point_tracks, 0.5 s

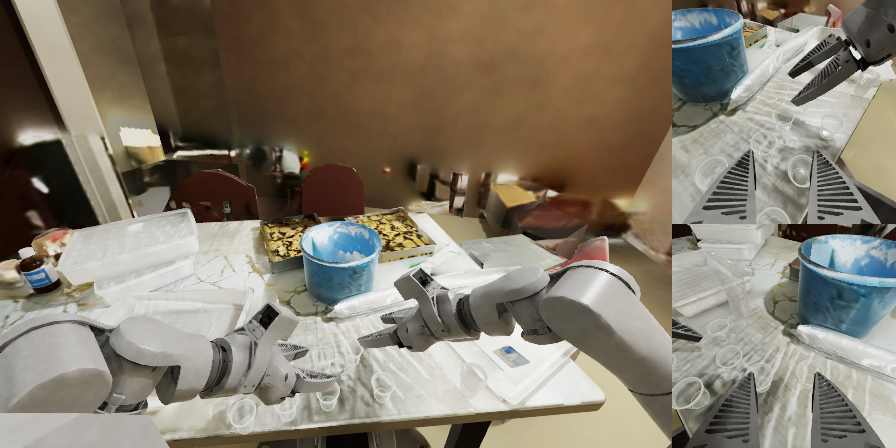R 89 241 615, -51 41 75, 68 -34 65, 76. L -39 280 536, 50 40 76, 70 32 -64, 76. Base. Camera 586, 0 -89 -46
0: (413.7, 323.0, 0.524)
1: (362.0, 343.3, 0.584)
2: (387.0, 318.1, 0.646)
10: (275.2, 365.4, 0.444)
11: (333.1, 382.7, 0.505)
12: (301.1, 350.8, 0.566)
base: (0.000, 0.000, 0.000)

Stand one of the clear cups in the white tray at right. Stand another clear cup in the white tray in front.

0: (410.9, 313.9, 0.555)
1: (362.1, 333.7, 0.615)
2: (386.5, 311.2, 0.677)
10: (282.4, 354.4, 0.471)
11: (336.4, 371.7, 0.533)
12: (305.2, 343.0, 0.593)
